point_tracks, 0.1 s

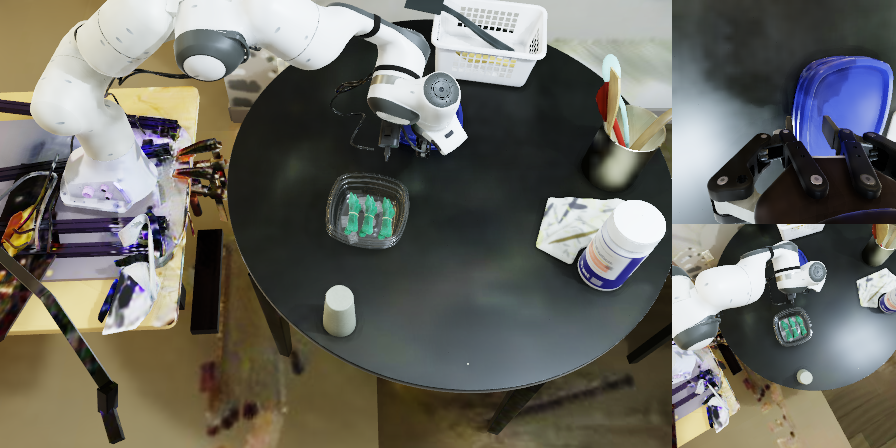R 207 -210 1521, 3 11 99, 12 -99 11, 40. Camera 1241, -1 -51 -86
0: (427.5, 123.8, 1.402)
1: (420.3, 149.5, 1.518)
2: (422.9, 125.4, 1.525)

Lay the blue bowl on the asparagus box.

0: (430.5, 127.6, 1.416)
1: (424.6, 152.3, 1.532)
2: (426.7, 128.3, 1.538)
